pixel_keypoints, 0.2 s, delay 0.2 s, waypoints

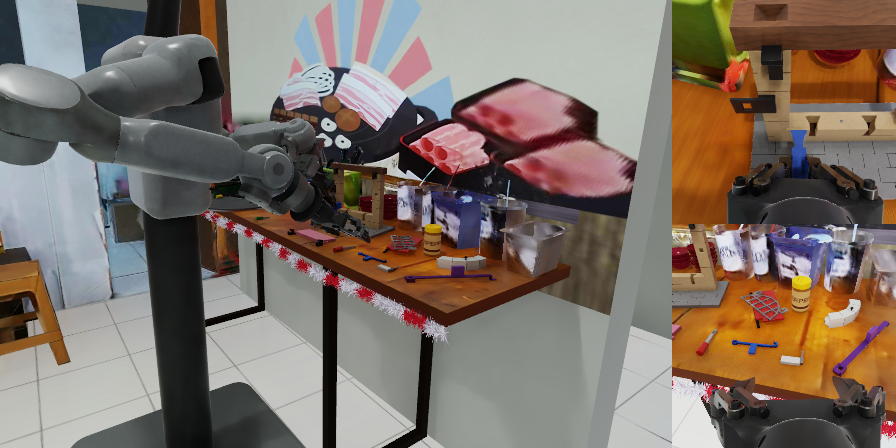R 39 31 1016, 53 41 74, 76 15 -63, 89. L -10 -60 1524, 36 72 59, 75 15 -64, 16. Camera 399, 1 -97 -25

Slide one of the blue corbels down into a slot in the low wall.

L492431504506473508501472501
